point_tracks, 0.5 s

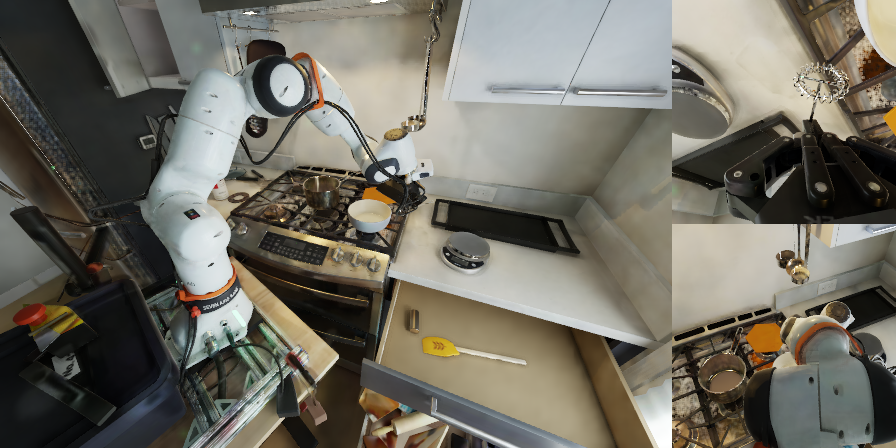R 316 -75 958, 41 55 72, -54 -49 68, 4. Camera 648, -2 -81 -59
0: (408.9, 185.4, 0.871)
1: (417.0, 206.7, 0.950)
2: (412.4, 204.1, 0.966)

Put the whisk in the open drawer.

0: (417.6, 198.2, 0.798)
1: (426.3, 221.2, 0.872)
2: (422.6, 218.4, 0.886)
